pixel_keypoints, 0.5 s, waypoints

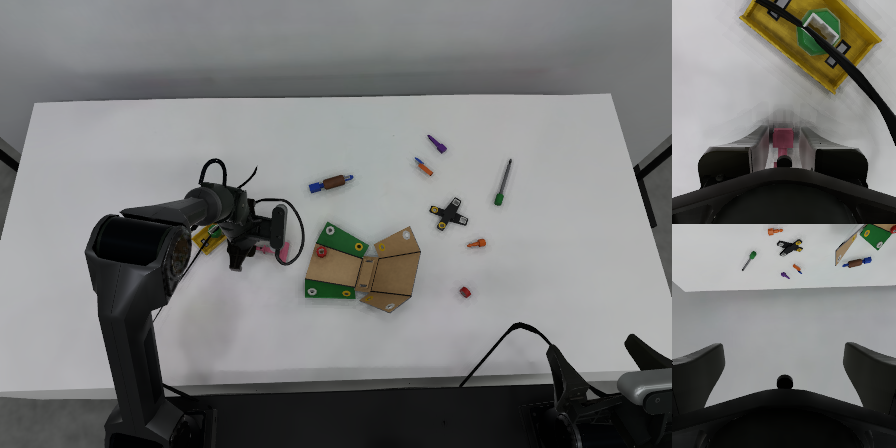R 326 160 605, -15 -62 77, -99 10 -11, 99. L -177 45 998, 3 35 93, 13 -93 35, 26. Camera 954, -2 -38 -93

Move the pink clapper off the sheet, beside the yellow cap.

L402507504416526502413553503
